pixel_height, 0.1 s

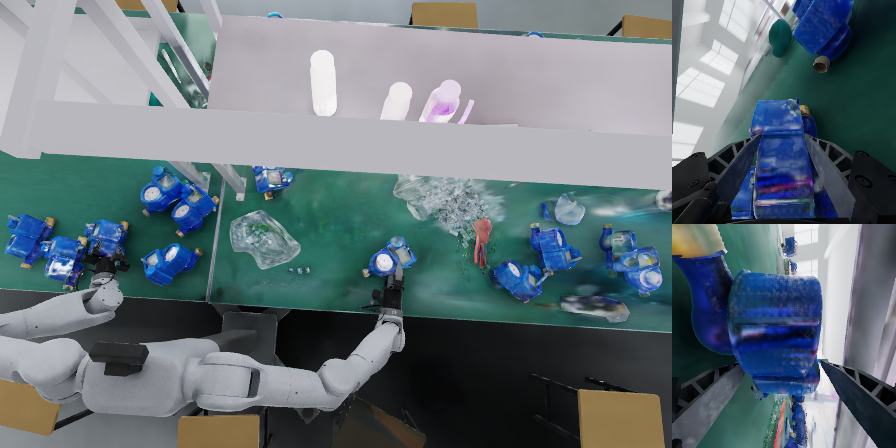R 212 1355 129, 16 11 98, 11 -99 9, 83. L -809 1339 204, -33 46 83, 62 76 -18, 56. Camera 1433, 0 98 20, 100 0 0

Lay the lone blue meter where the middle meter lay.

R396265079500500501459 L109245092500500499459
